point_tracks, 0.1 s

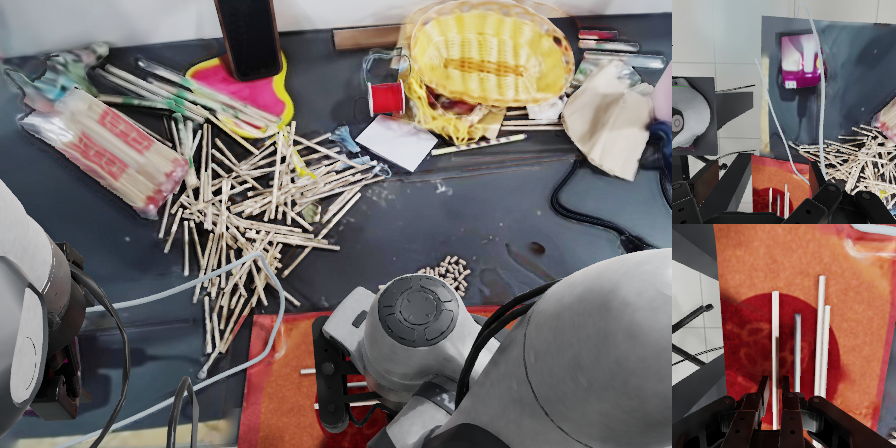R 70 216 1005, 0 41 91, -8 -91 41, 17. L -243 122 772, 1 41 91, -9 -91 41, 88. Camera 1027, 0 -41 -91
0: (399.3, 374.8, 0.895)
1: (393.8, 412.5, 0.997)
2: (390.5, 382.7, 1.012)
10: (39.3, 312.6, 0.663)
11: (84.4, 298.0, 0.794)
12: (79.7, 408.1, 0.750)

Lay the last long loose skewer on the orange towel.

0: (401.3, 371.0, 0.874)
1: (397.4, 426.6, 0.968)
2: (390.3, 363.5, 1.000)
10: (39.3, 312.7, 0.663)
11: (84.5, 298.0, 0.794)
12: (79.6, 408.2, 0.750)
